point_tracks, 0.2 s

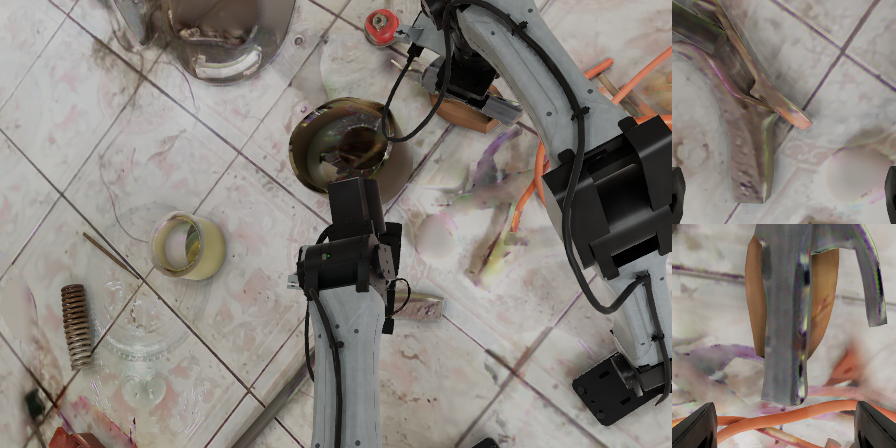R 198 -199 746, 27 14 95, 48 -88 -1, 66. L 54 78 773, 12 15 98, 10 -98 14, 98. Camera 868, -34 -17 -92
0: (478.3, 38.6, 0.632)
1: (465.1, 106.5, 0.746)
2: (495.5, 51.4, 0.745)
10: (369.5, 273.2, 0.656)
11: (377.9, 237.6, 0.782)
12: (370.4, 320.5, 0.765)

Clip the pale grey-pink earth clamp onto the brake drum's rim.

0: (478.2, 38.6, 0.631)
1: (465.1, 106.4, 0.746)
2: (495.4, 51.4, 0.745)
10: (392.9, 274.9, 0.673)
11: (385.4, 244.6, 0.803)
12: (391.1, 325.8, 0.778)
